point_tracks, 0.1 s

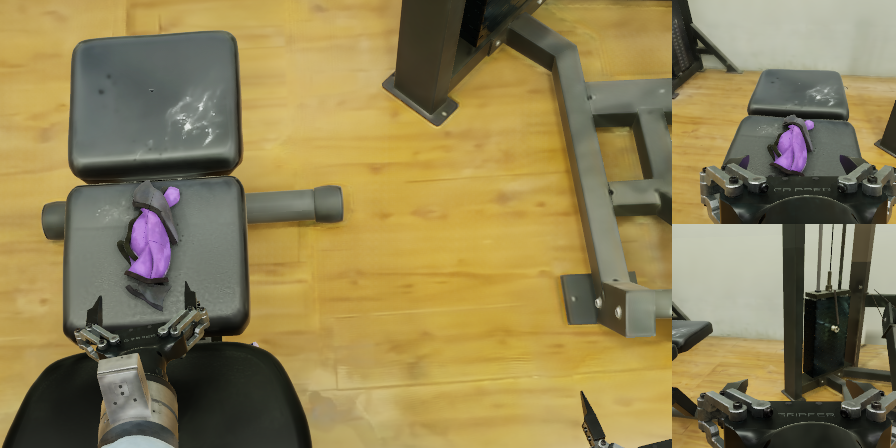R 313 168 987, -22 -74 63, 97 -20 10, 104. L -223 77 1064, -16 -55 82, 98 -16 8, 97. Camera 1088, 0 -43 -90
0: (678.0, 483.1, 0.911)
1: (572.6, 392.9, 0.980)
2: (680.8, 367.7, 0.993)
10: (142.0, 359.6, 0.966)
11: (194.0, 281.4, 1.069)
12: (92.8, 298.6, 1.059)

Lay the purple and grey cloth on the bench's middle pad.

10: (141.4, 357.4, 0.963)
11: (193.5, 278.3, 1.065)
12: (92.1, 295.6, 1.056)
